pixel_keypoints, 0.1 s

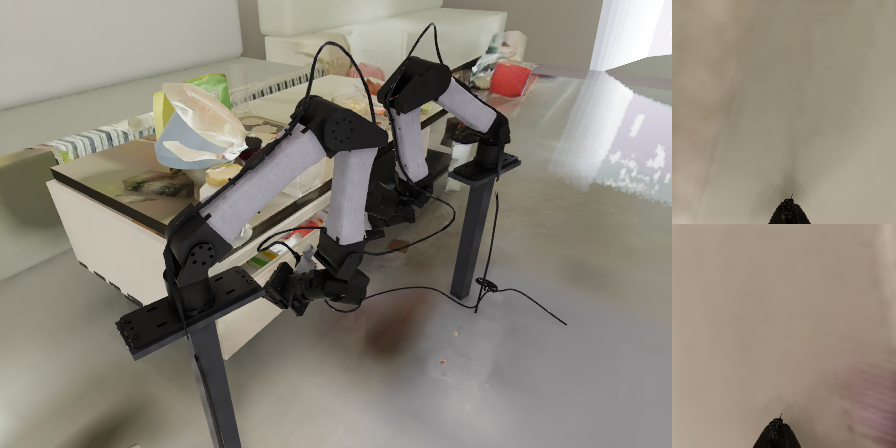R 32 6 1128, -69 20 69, -24 -97 4, 0. L -150 150 911, -72 20 66, 57 71 41, 0. Camera 458, 0 -85 -53

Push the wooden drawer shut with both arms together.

R547489497515519496510487498 L474589498447609511429585492
